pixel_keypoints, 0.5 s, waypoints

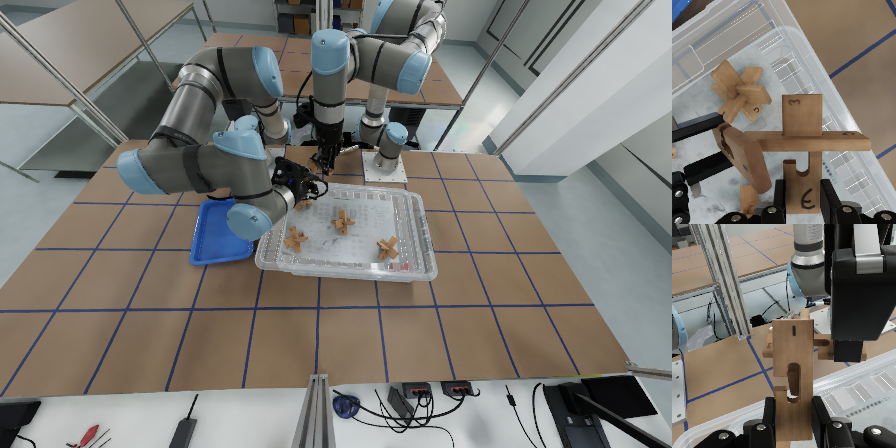R -96 -146 620, 23 -46 85, 91 41 -3, 28. L -26 -184 626, -5 51 86, 55 -70 45, 28. Camera 819, 6 -49 -87

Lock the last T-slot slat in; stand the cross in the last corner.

R449464575469436527475440524 L493369500494416490490420510
